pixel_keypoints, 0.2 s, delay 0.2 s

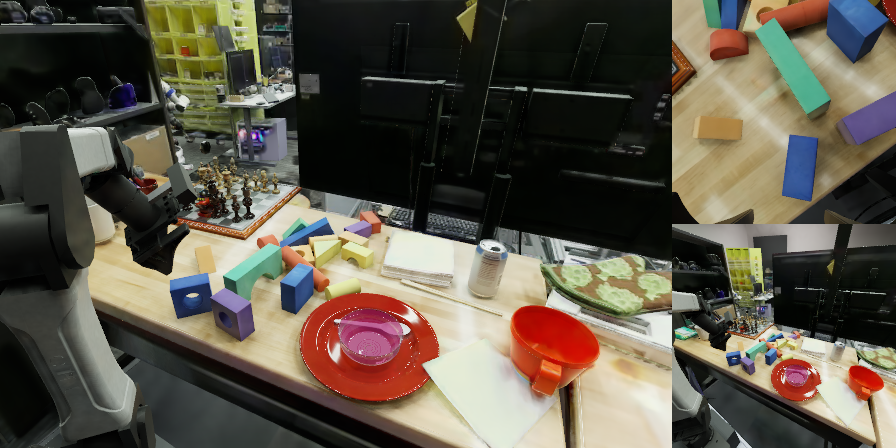R -330 67 688, 34 56 75, 47 59 -66, 61. Camera 537, 1 -87 -49

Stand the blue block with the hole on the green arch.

R293522558338559541342599527
